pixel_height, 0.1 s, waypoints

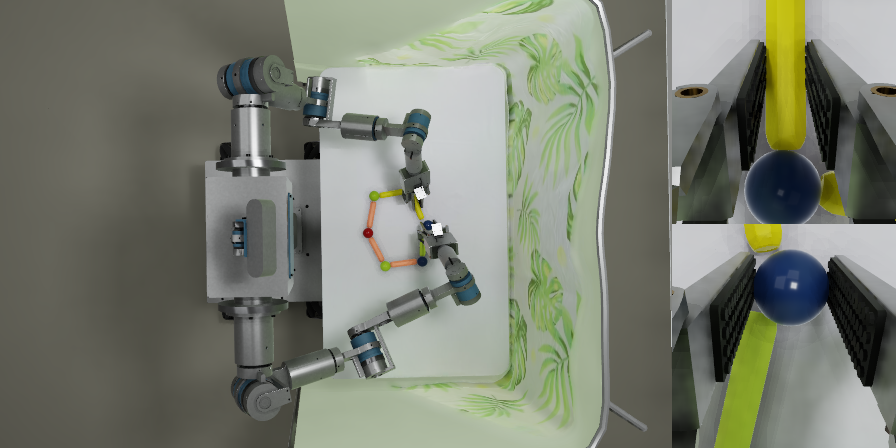R 339 1953 -3, -5 94 34, 99 -1 16, 33. L 305 1969 62, 17 88 -44, -93 0 -37, 18. Camera 1991, 2 100 0, 100 -2 0

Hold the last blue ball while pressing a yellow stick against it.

R428225036501499500489 L417205022500500500493
